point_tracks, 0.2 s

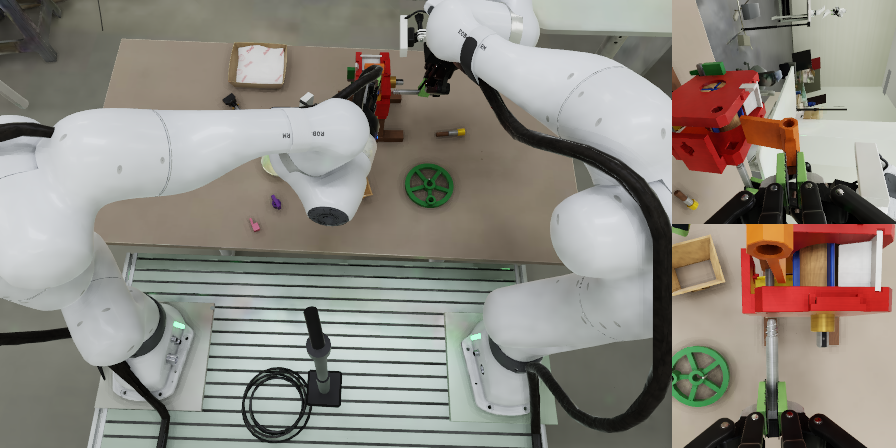R 194 -294 1087, -27 37 89, 1 -92 38, 10. L 77 -285 1001, 26 -80 54, 2 -55 -83, 12. Camera 1076, 1 -38 -92
0: (450.6, 52.7, 0.980)
1: (425.1, 95.4, 1.081)
2: (424.3, 84.1, 1.093)
10: (360.2, 123.6, 0.936)
11: (374.9, 76.0, 0.988)
12: (373.7, 88.5, 1.014)

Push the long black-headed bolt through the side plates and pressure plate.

0: (450.5, 52.7, 0.981)
1: (424.9, 93.5, 1.084)
2: (424.3, 86.0, 1.091)
10: (359.3, 123.8, 0.938)
11: (374.2, 78.8, 0.994)
12: (373.4, 86.8, 1.011)
